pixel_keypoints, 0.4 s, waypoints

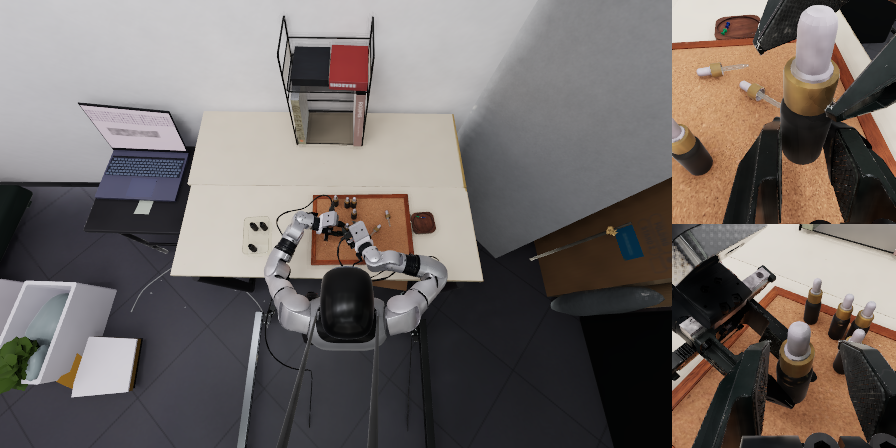R 45 9 951, -44 -61 66, 87 -47 14, 40. L 40 24 993, 93 21 31, -9 93 -36, 22. Camera 1045, -1 -36 -93

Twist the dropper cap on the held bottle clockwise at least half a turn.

R542520516508515497518491508 L480499500510514504511506496
